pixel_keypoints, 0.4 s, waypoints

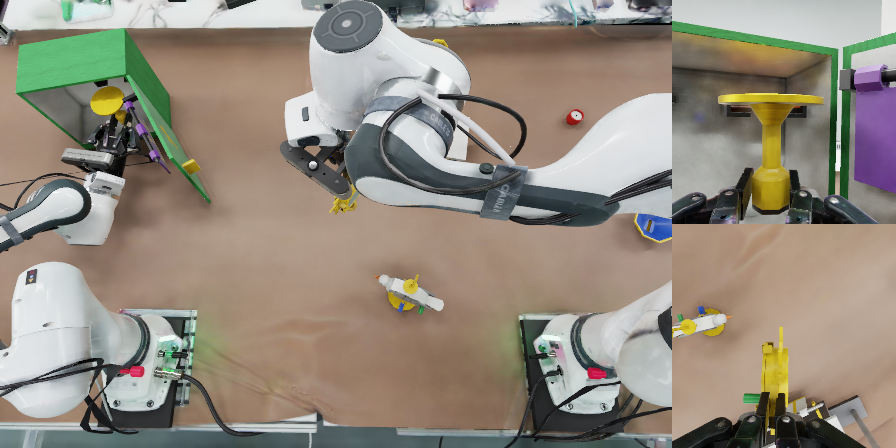R 26 -91 729, 4 31 95, -79 -58 22, 6. L -569 -285 1074, 15 -97 21, 99 13 -9, 31. Camera 1051, -2 -32 -95

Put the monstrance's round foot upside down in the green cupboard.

R514375500519430501510422499 L282396511298335513290334510
